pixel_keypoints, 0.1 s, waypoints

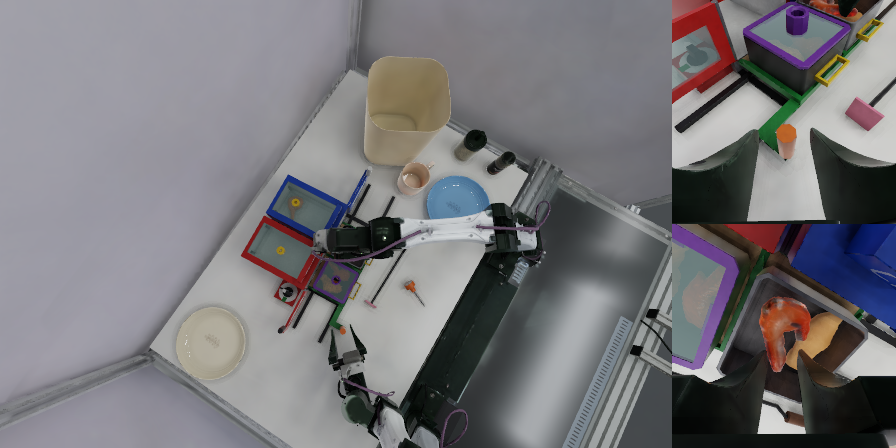R 53 71 915, -35 18 92, -3 -98 18, 27. L 17 302 882, -25 -91 33, 97 -25 4, 48. Camera 986, 0 -18 -98

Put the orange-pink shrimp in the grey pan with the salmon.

R537528504518541506518531501 L517727499517654499494663499
